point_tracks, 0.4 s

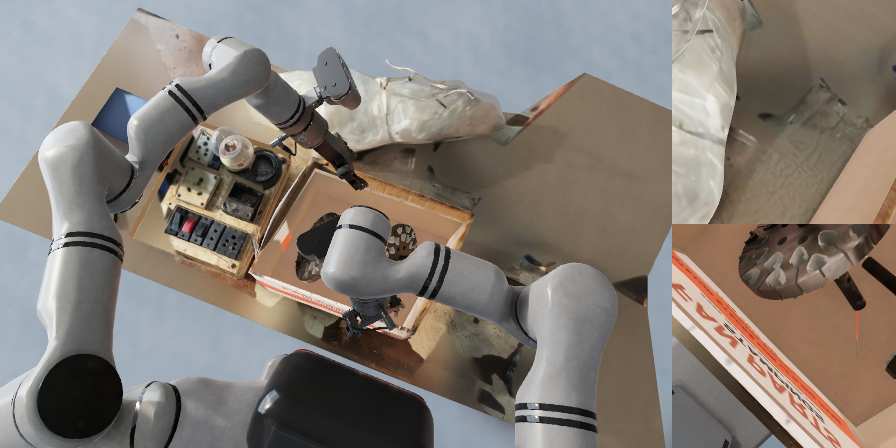R 65 158 792, 13 42 90, 89 -45 9, 64. L 33 -99 858, 51 32 80, 27 82 -50, 63. Camera 973, 0 -27 -96
0: (371.0, 299.4, 0.685)
1: (353.1, 331.8, 0.789)
2: (397.8, 308.0, 0.796)
10: (318.5, 137.1, 0.763)
11: (361.4, 186.7, 0.838)
12: (348.1, 151.2, 0.879)

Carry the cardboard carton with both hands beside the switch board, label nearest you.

0: (372.6, 294.5, 0.636)
1: (353.0, 329.4, 0.740)
2: (400.8, 303.7, 0.748)
10: (317.0, 124.0, 0.720)
11: (361.9, 178.0, 0.795)
12: (347.9, 140.6, 0.837)
